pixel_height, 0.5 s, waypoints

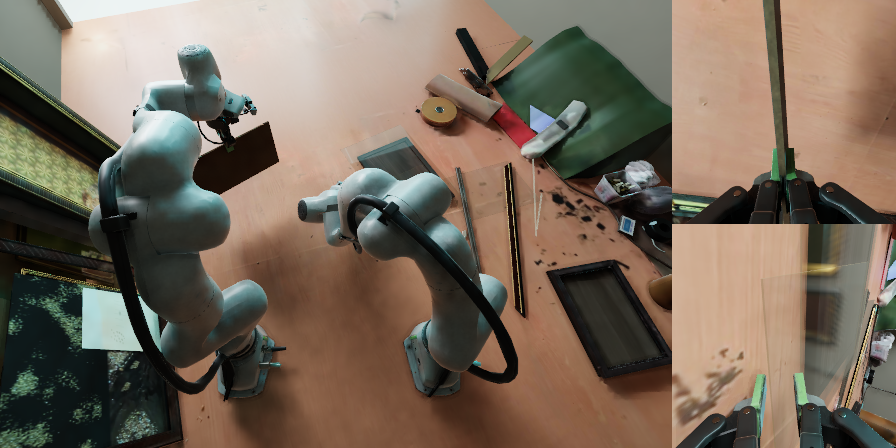R 161 1144 687, 73 58 36, 51 -81 29, 29. L -330 863 753, 0 100 0, 57 0 -82, 6. Camera 1168, 2 88 48, 100 -2 0

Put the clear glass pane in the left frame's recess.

R371210021502498502471 L229147305500500500494
